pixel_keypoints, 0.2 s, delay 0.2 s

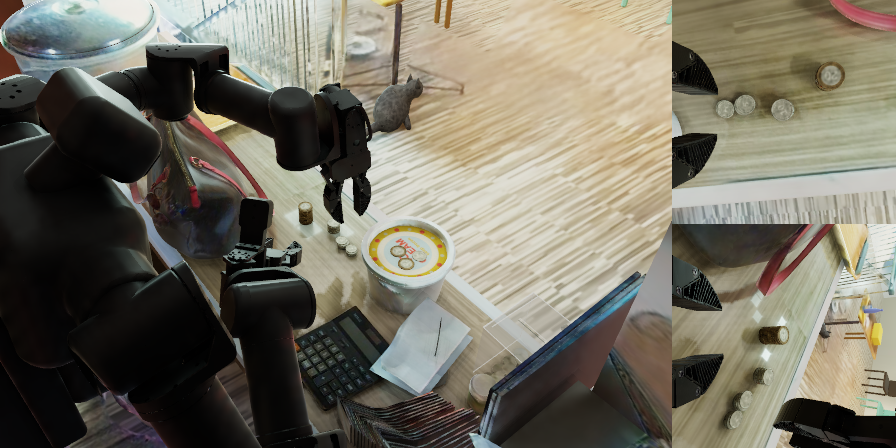R -104 44 1232, 20 -21 96, 97 15 -17, 39. L 24 -24 1256, 7 72 69, 88 -37 30, 34. Camera 936, -1 -74 -68

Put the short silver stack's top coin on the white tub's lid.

R427559500430531500462538500 L506435536514496535497513530
